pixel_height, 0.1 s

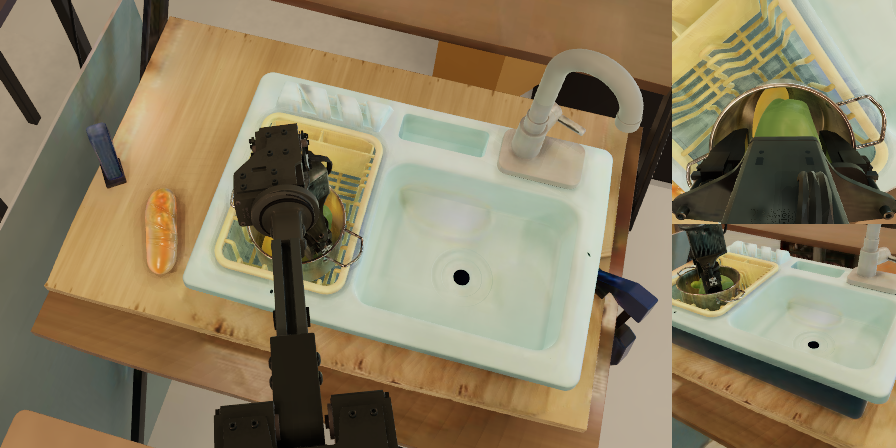R -39 707 337, 5 100 4, 61 0 -79, 55. Camera 768, 0 90 43, 100 0 0

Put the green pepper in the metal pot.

R297223064500499500501
